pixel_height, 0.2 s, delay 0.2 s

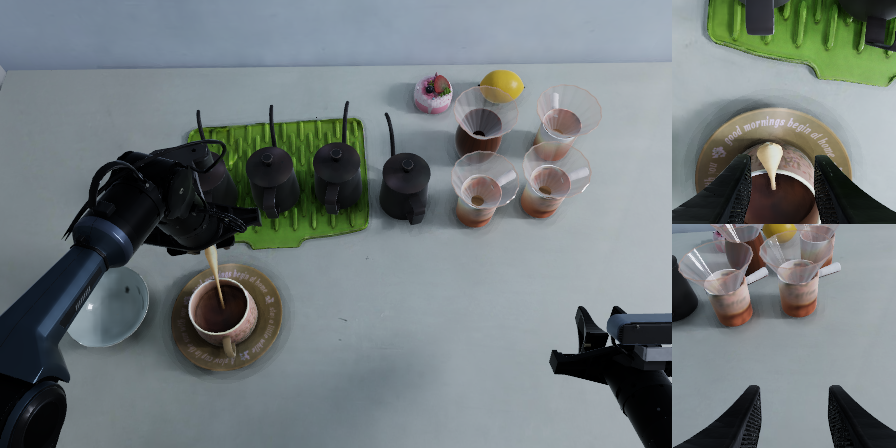R 295 707 214, -4 52 86, 100 5 1, 36. L -207 726 337, 0 99 15, 99 -2 15, 36. Camera 862, -4 90 44, 100 4 0

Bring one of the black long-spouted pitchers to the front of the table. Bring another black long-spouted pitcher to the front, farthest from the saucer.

R559273156481490501499 L247211147537510505501
